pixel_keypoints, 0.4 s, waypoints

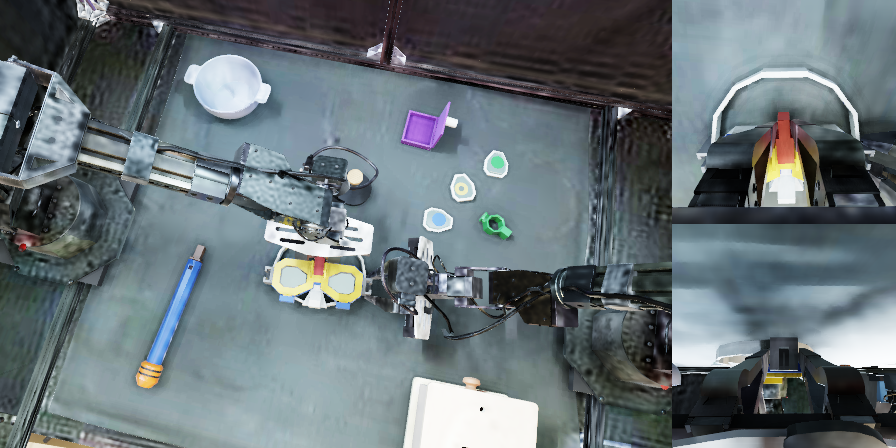R 60 104 704, -81 7 58, -11 96 -27, 26. L -26 47 701, 0 27 96, 99 13 -4, 9. Camera 727, 1 -27 -96

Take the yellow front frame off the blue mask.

R606597500537586495536603505 L483488512493520510481519510
